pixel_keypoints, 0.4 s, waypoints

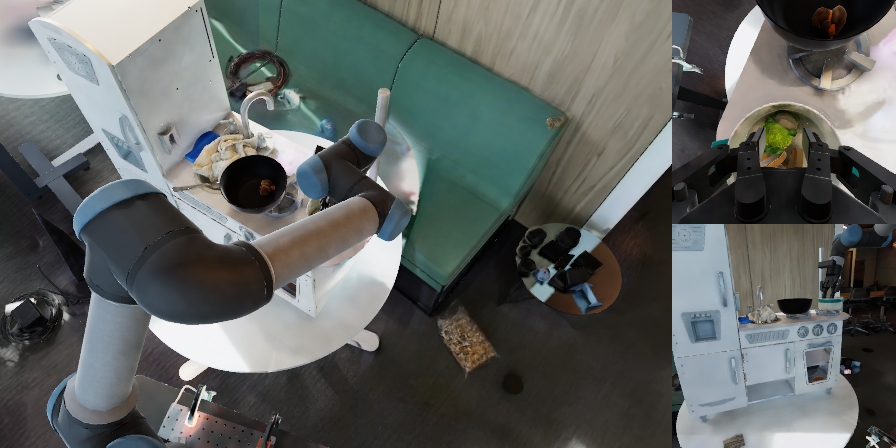R -29 -40 1189, -33 45 83, 20 -82 53, 39. Camera 1535, 0 -52 -85

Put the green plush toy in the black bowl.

R501446530485499523492478523
